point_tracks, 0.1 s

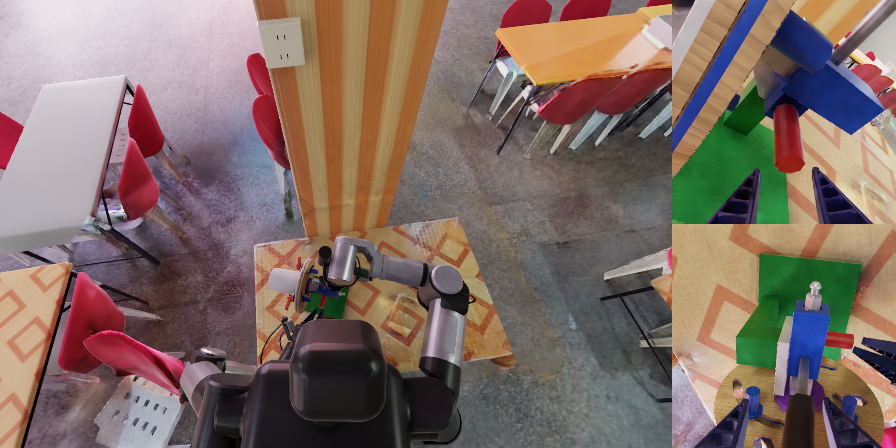R -9 196 1074, -3 35 93, -12 93 -35, 47. L -68 341 1185, 41 -72 56, 71 -14 -69, 35. Camera 1314, -2 -48 -88
0: (334.5, 272.2, 0.962)
1: (334.7, 269.8, 1.086)
2: (332.4, 288.6, 1.062)
10: (304.5, 339.7, 1.117)
11: (323.6, 311.5, 1.166)
12: (314.1, 310.7, 1.204)

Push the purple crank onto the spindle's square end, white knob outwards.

0: (337.3, 274.0, 0.973)
1: (337.4, 270.7, 1.097)
2: (335.6, 289.5, 1.075)
10: (304.6, 339.5, 1.117)
11: (323.8, 311.3, 1.164)
12: (314.2, 310.4, 1.203)
